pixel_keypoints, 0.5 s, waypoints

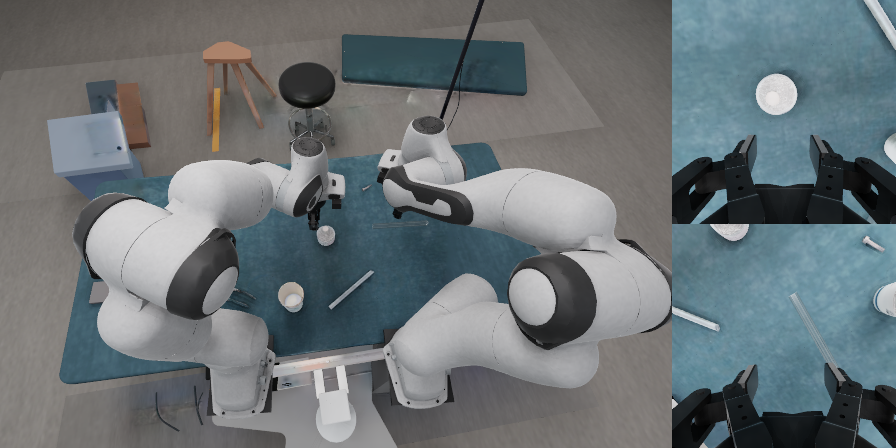R 194 -53 1042, -1 49 87, 42 -79 45, 60. L -64 -17 1080, -1 48 88, 1 88 -48, 48. Camera 1095, 0 -48 -88

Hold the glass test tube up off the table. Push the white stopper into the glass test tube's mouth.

R563453590557498585558471579 L489467540490512535490481538
